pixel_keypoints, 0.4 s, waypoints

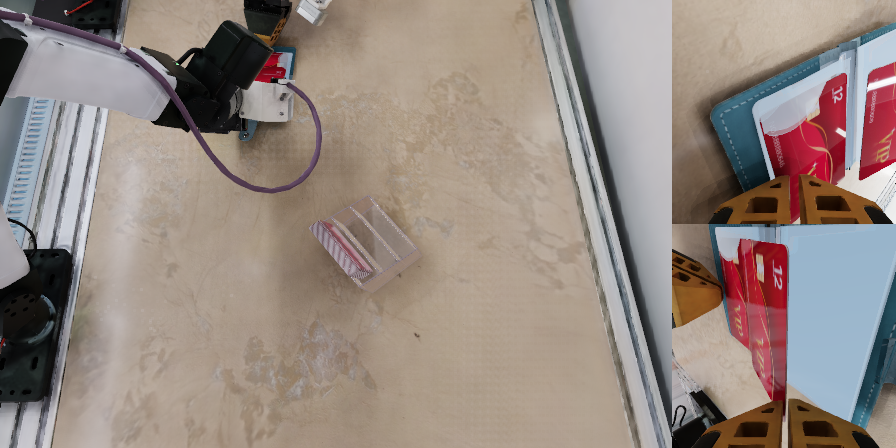R -158 -201 886, -2 -31 95, -6 95 31, 0. L -119 -293 960, -18 90 39, -19 36 -91, 0. Camera 753, 1 -44 -90

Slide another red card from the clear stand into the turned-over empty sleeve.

R382317508396297508396312506 L435133519424240530427236529
